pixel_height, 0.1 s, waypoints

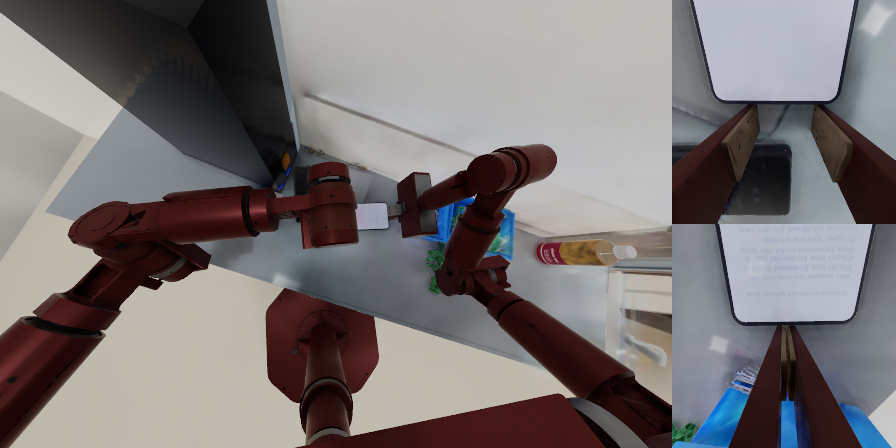R 217 517 118, -11 99 -1, -4 1 100, 0. L 39 518 108, 9 100 1, 6 0 -100, 38. Base. Head -8 80. Camera 531, 9 98 18, 100 -9 0

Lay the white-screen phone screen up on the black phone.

R393217014500500500500 L334219014501499499498 B500500500
